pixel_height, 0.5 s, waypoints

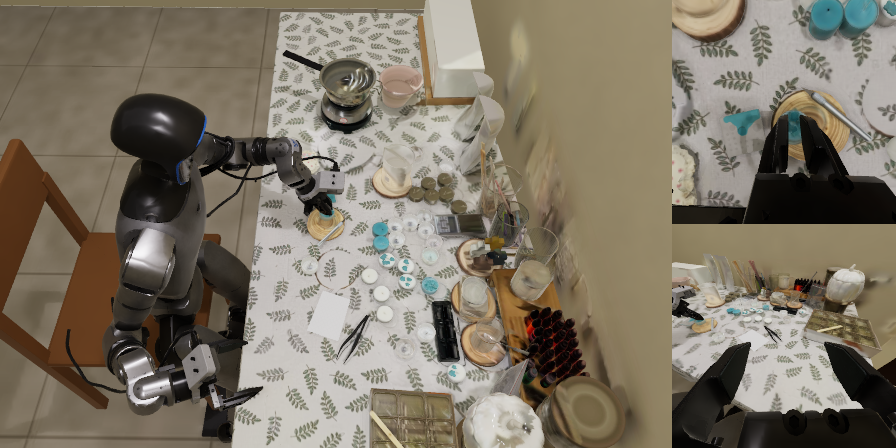R -148 906 310, 89 26 37, 39 0 -92, 82. L -14 1069 755, 49 87 -3, -6 0 -100, 12. Camera 1101, 0 83 55, 100 0 0

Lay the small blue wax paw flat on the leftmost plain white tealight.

R249366195500500500501 L329209035501500500491
